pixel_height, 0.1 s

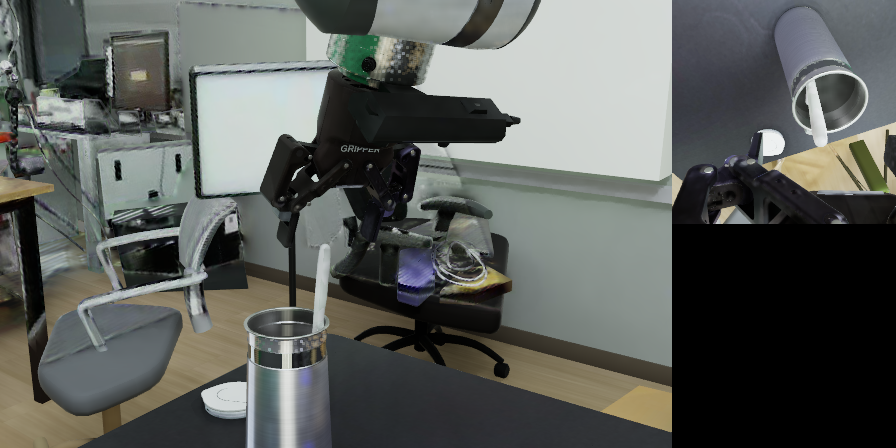R -8 198 698, -24 95 20, -84 -10 -53, 91. Camera 513, 0 25 97, 100 0 0

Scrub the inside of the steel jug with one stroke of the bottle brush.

R338209352498500500500
